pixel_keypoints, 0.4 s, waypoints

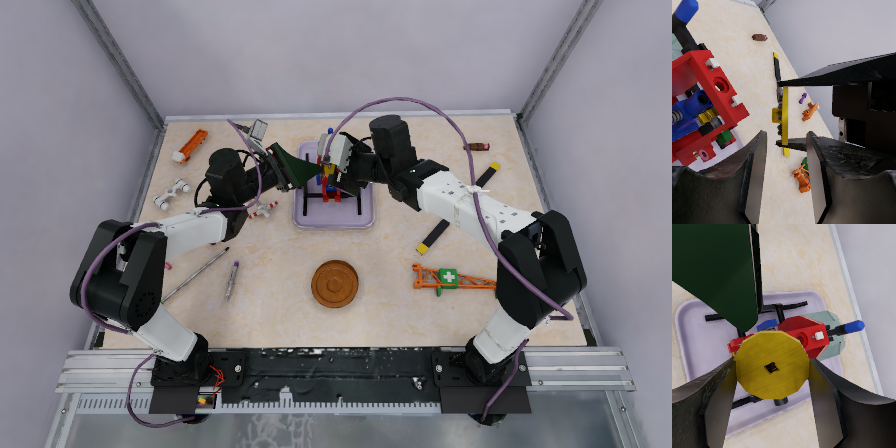R 1 -126 824, -77 -17 61, 23 -97 2, 58. L -50 -124 811, 81 -51 29, 38 6 -92, 32. Camera 855, -2 -49 -87

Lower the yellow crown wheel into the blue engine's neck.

R545424500499429501503406499 L439454507488414510481415502
